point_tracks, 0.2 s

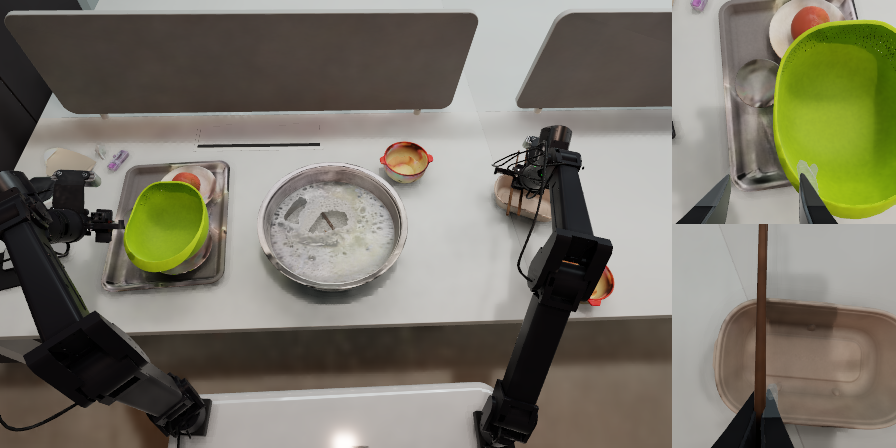R 476 -102 1034, 14 6 99, 95 27 -15, 5. L -471 0 805, 0 -4 100, 100 4 0, 43. Camera 915, 2 -53 -84
0: (538.2, 175.8, 0.916)
1: (516.7, 183.1, 1.036)
2: (526.7, 185.6, 1.032)
10: (58.3, 226.9, 0.685)
11: (115.7, 224.7, 0.805)
12: (84.0, 223.5, 0.805)

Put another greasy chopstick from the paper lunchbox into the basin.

0: (527.0, 177.3, 0.904)
1: (505.9, 184.6, 1.024)
2: (514.0, 186.2, 1.022)
10: (58.4, 226.9, 0.686)
11: (115.9, 224.7, 0.805)
12: (84.0, 223.5, 0.806)
